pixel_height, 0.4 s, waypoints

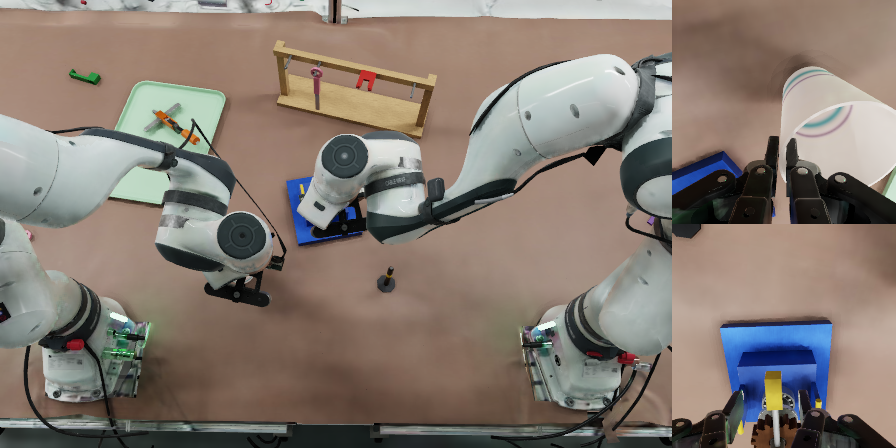R 3 953 515, -6 96 28, -98 0 -20, 48. L -160 985 393, -9 96 27, -97 -14 18, 6. Camera 1100, 2 90 44, 100 -2 0

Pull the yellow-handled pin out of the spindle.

R329207142500500499501 L255260113500500500494
